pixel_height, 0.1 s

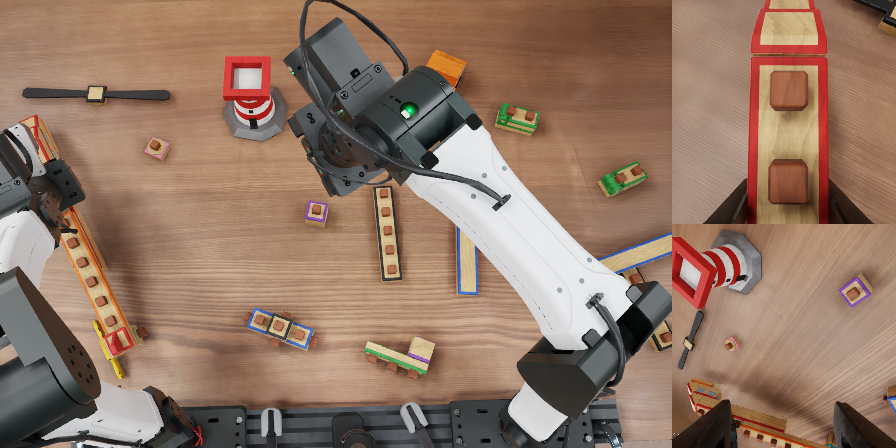R -15 618 299, -32 89 32, 49 44 -75, 49. L -434 808 336, -30 76 57, 88 -1 48, 31. Camera 885, 1 95 31, 100 -1 0

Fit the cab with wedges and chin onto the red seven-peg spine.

R319150265500500499501 L049194057495493499469
